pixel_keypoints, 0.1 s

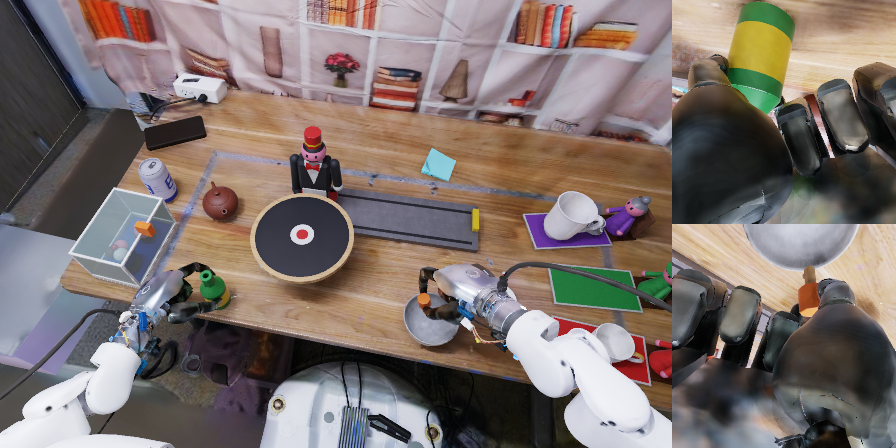R 171 148 802, -57 40 72, -1 87 -50, 23, tips 44 -151 237, 45 -183 237, 36 -145 142, 59 -145 137, 72 -151 118. L -263 142 896, 60 18 78, -41 -77 49, 49, tips -47 145 226, -48 207 224, -21 160 127, 2 159 126, 18 171 111. Camera 884, 0 -55 -84

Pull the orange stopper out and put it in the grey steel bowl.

R653602526603620520605635535 L325595503375594491377607517t500500500i500500500
